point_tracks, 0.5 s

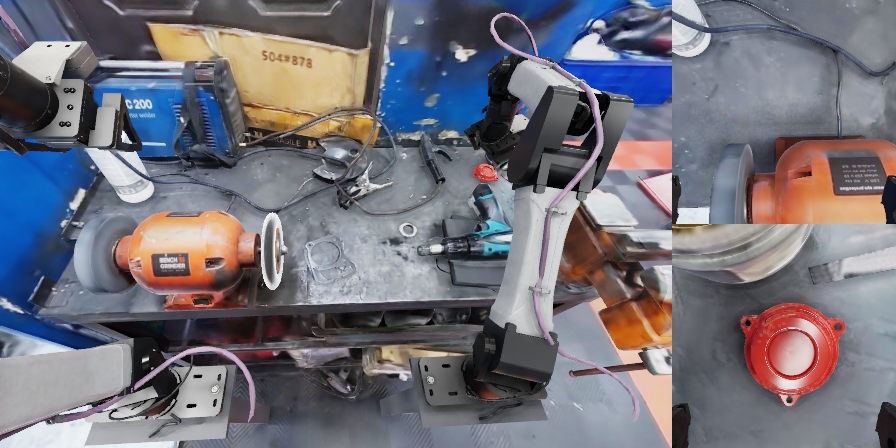R 398 -176 741, 27 45 85, 36 77 -53, 81. L -321 -109 382, -3 15 99, 100 -1 3, 90. Camera 563, 3 -57 -82
0: (498.1, 121.8, 0.639)
1: (476.2, 144.5, 0.767)
2: (501.1, 169.5, 0.714)
10: (-5.7, 87.9, 0.263)
11: (139.2, 143.4, 0.384)
12: (55.8, 143.5, 0.380)

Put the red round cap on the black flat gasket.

0: (499.2, 121.9, 0.638)
1: (477.9, 144.9, 0.766)
2: (502.5, 169.6, 0.713)
